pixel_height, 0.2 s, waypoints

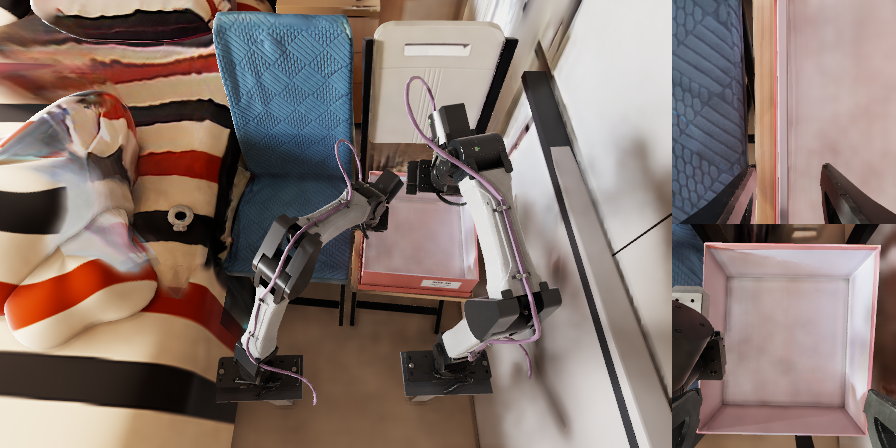R 201 649 484, 3 90 44, 100 0 -8, 88. L 66 886 534, 3 93 36, 100 1 -10, 35. Camera 976, -2 86 51, 100 2 0

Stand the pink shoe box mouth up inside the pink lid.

R436185328500500500501 L366222110500500502501
